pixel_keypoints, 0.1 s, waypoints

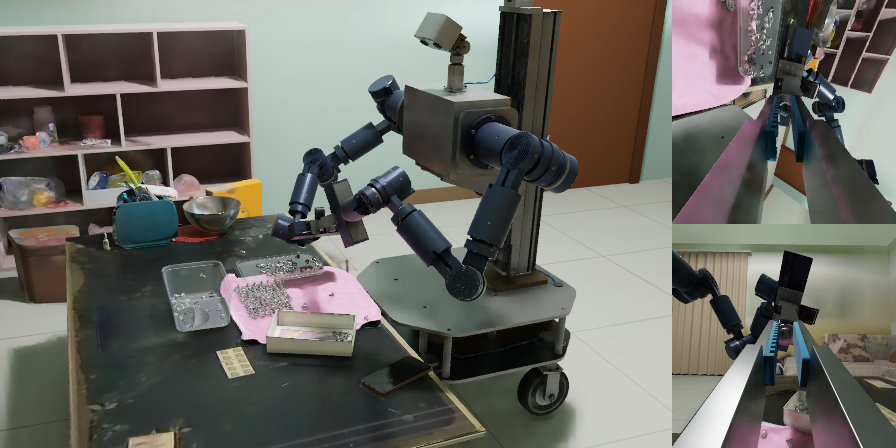R -17 -6 1884, 27 -15 -95, -95 10 -29, 12. L -9 -7 1852, -28 15 95, -34 -94 5, 9. Camera 848, 0 -94 -34

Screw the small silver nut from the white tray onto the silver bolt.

R483506500497496499490497501 L510485500496491500498501500
